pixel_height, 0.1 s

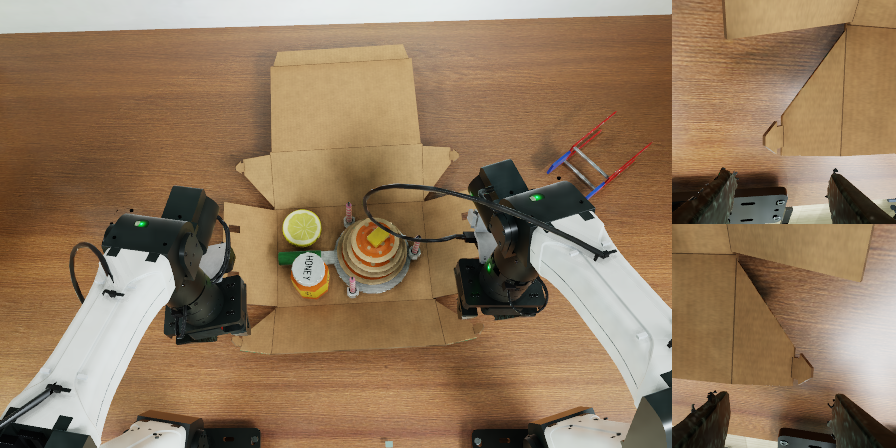R 173 768 170, -12 97 -19, 99 13 2, 49. L -175 771 145, 19 96 -19, 98 -17 14, 48. Camera 867, -3 93 36, 100 3 0

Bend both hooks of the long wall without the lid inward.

R483319095498506503499 L228332093498500502500
